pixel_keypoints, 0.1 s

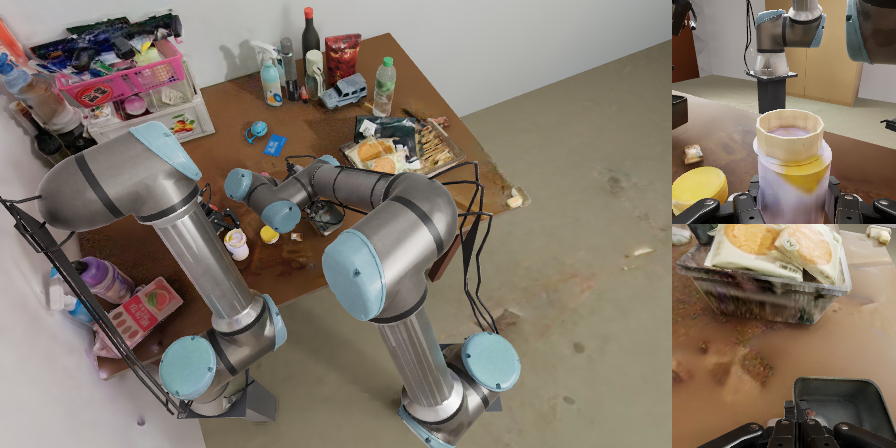R -46 -54 1174, 59 13 80, 54 68 -50, 4. L -278 63 1127, 76 64 6, -57 71 -40, 52. Camera 1055, 0 -49 -87

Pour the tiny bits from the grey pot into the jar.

R456455485482464485485469489 L369492500398539507405527493
